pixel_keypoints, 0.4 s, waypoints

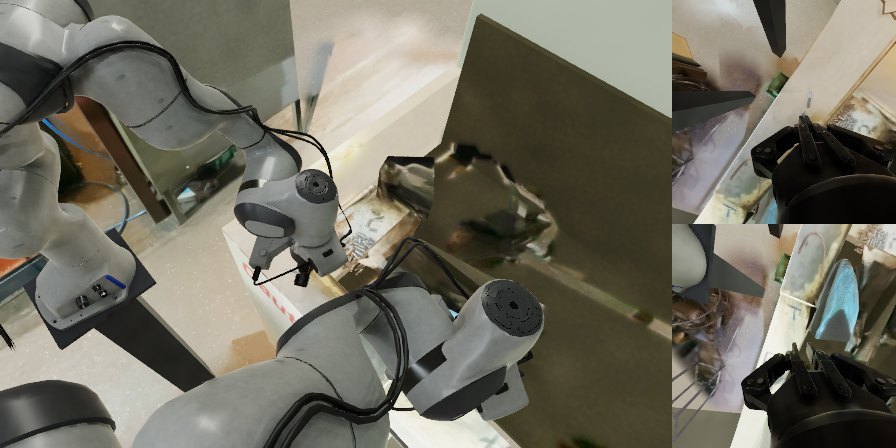R 193 269 783, 0 52 85, 45 -76 47, 22. L -71 114 1035, -11 51 85, 19 -83 53, 5. Camera 972, -1 -52 -85

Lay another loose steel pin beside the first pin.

R627705500608747501615718498 L471549502469578501468588504
